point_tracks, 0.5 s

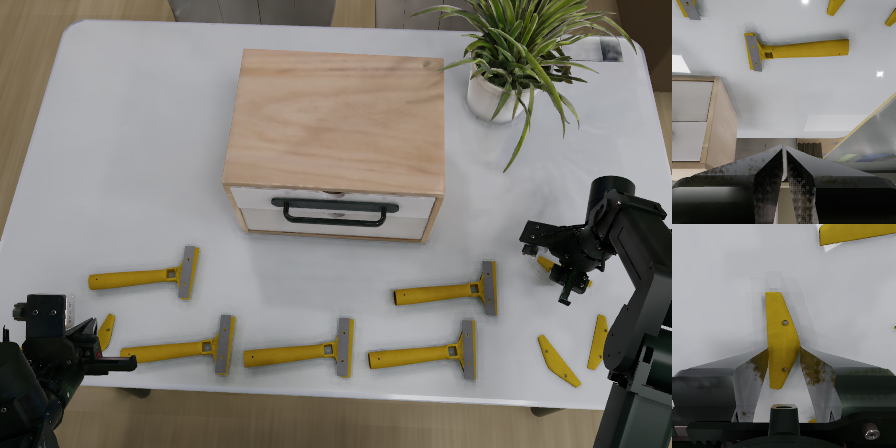R 405 87 982, 1 39 92, -50 80 -34, 29. L -328 139 740, 1 -42 91, -100 -1 0, 3. Camera 969, -1 -39 -92
0: (591.9, 248.8, 0.872)
1: (568.4, 261.3, 0.990)
2: (558.6, 284.2, 0.973)
10: (48.2, 389.7, 0.631)
11: (82.5, 327.3, 0.740)
12: (99.9, 327.5, 0.740)

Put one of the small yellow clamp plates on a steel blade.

0: (590.0, 245.8, 0.854)
1: (566.0, 262.0, 0.970)
2: (556.3, 279.2, 0.957)
10: (48.2, 389.7, 0.631)
11: (82.7, 327.2, 0.740)
12: (99.8, 327.5, 0.740)
